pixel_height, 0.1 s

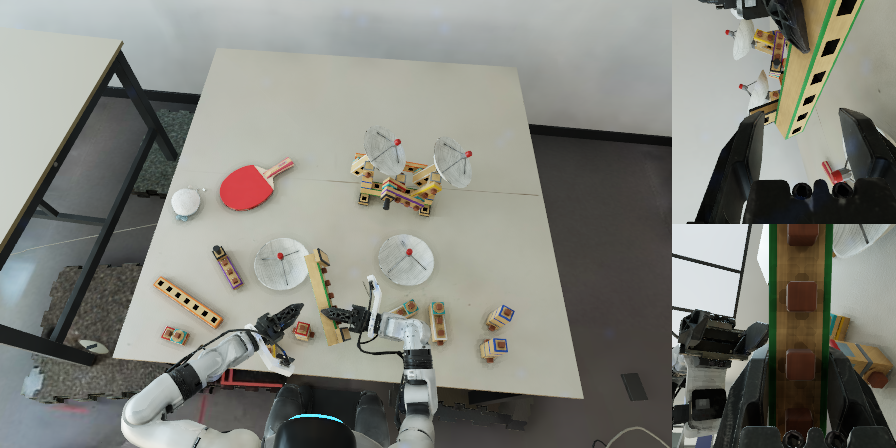R -10 924 252, -96 14 26, 20 95 23, 31. L -78 888 244, 76 26 60, -25 96 -10, 50. Camera 1050, 1 88 47, 100 -1 0

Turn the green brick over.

R326314139500495523469 L300314160521508500502
